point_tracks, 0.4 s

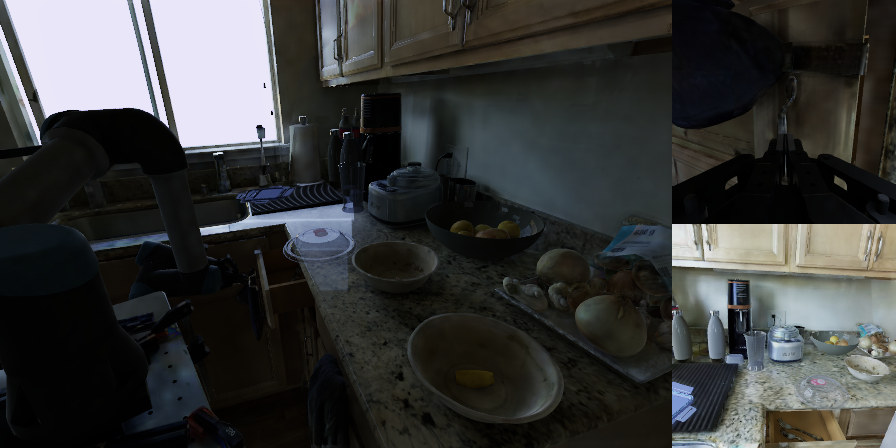R -302 177 1052, 85 33 42, 43 -88 -19, 1. Camera 424, -4 -93 -37
0: (205.1, 268.6, 1.002)
1: (241.4, 281.5, 1.054)
2: (243.9, 275.9, 1.050)

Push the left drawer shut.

0: (215.1, 267.9, 1.009)
1: (250.7, 280.7, 1.061)
2: (253.1, 275.5, 1.057)
